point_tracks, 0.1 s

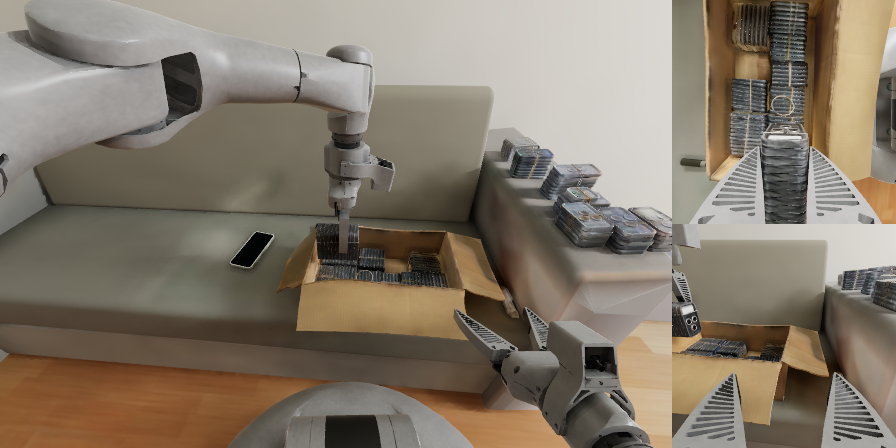R 294 171 510, 1 -26 96, 100 -2 -2, 119. L 20 35 660, -1 79 62, -7 61 -79, 61. Base. Camera 629, -1 -79 -61
0: (536.8, 363.5, 0.394)
1: (454.9, 315.4, 0.511)
2: (529.5, 314.5, 0.508)
10: (345.6, 196.4, 0.586)
11: (343.2, 249.8, 0.628)
12: (344.7, 227.9, 0.692)
base: (0.000, 0.000, 0.000)

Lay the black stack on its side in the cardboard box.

0: (536.8, 363.6, 0.394)
1: (455.0, 315.4, 0.511)
2: (529.4, 314.5, 0.508)
10: (347.0, 198.1, 0.588)
11: (343.9, 245.5, 0.645)
12: (344.9, 234.4, 0.678)
